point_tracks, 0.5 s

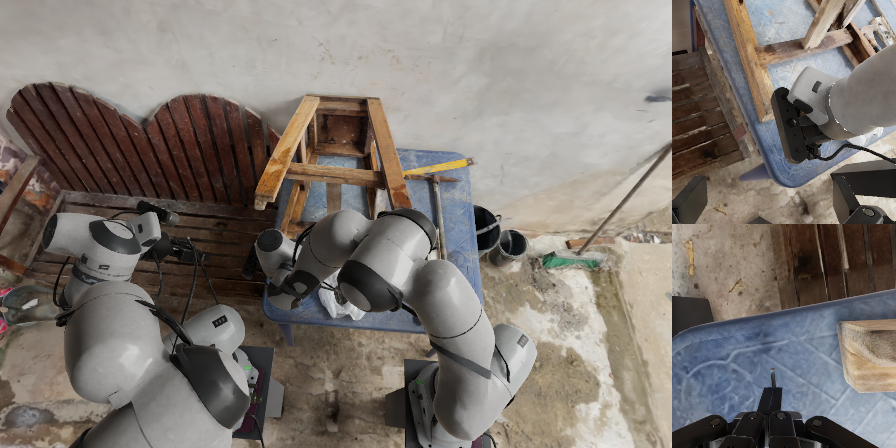R -190 198 1292, -5 44 90, 27 -86 44, 2. L -364 72 1003, 50 17 85, 81 28 -52, 88. Camera 1292, 2 -45 -89
0: (277.6, 270.2, 1.185)
1: (279.6, 284.9, 1.287)
2: (281.8, 278.8, 1.297)
10: (158.8, 245.7, 0.900)
11: (212.1, 257.6, 0.974)
12: (187.1, 244.8, 1.031)

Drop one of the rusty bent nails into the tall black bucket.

0: (277.7, 270.7, 1.186)
1: (279.6, 285.2, 1.288)
2: (281.6, 279.7, 1.297)
10: (158.8, 245.7, 0.900)
11: (212.1, 257.6, 0.974)
12: (187.0, 244.8, 1.031)
